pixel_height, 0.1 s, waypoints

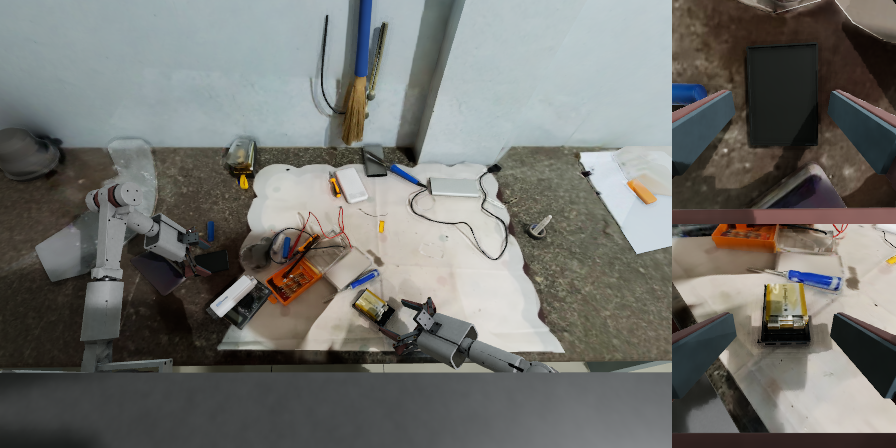R 133 744 236, -58 64 51, 66 -1 75, 78. L -351 790 403, 33 94 7, 23 0 -97, 78. Base. Head 0 56. Camera 806, 0 83 55, 100 0 0

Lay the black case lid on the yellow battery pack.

R392315062499499500499 L208261016500499500501 B500500500 E500498
